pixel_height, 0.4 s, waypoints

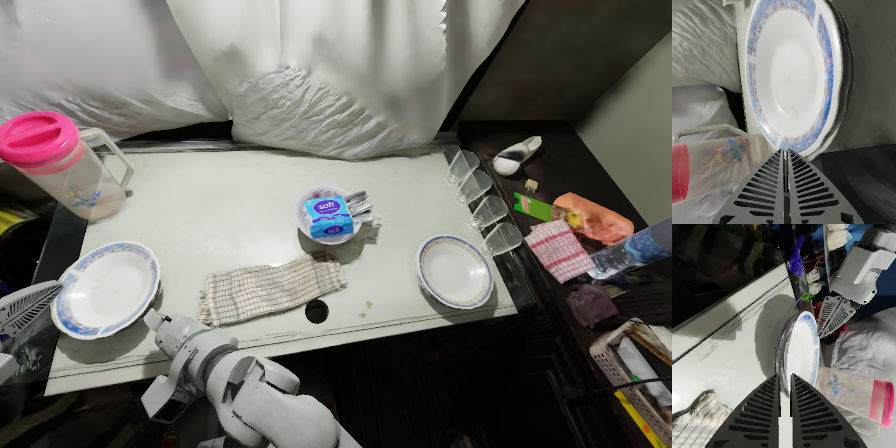R -266 629 124, -70 59 41, -55 -81 21, 13. L -503 673 187, 22 49 84, -12 87 -48, 3. Base. Camera 729, 12 86 50, 99 -14 0

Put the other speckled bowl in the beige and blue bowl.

R146307074501500498502 L053288056500500500501 B500500500
